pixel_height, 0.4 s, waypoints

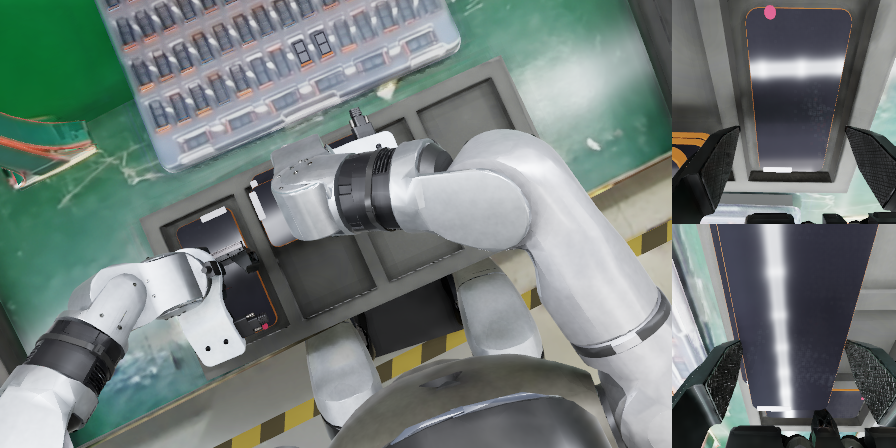R -53 663 64, 0 100 1, 39 0 -92, 74. L -179 685 -38, 3 100 0, -92 3 -39, 81. Camera 741, -6 100 4, 100 6 0

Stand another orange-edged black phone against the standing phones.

R320177067500499500459 L222278042502501502501
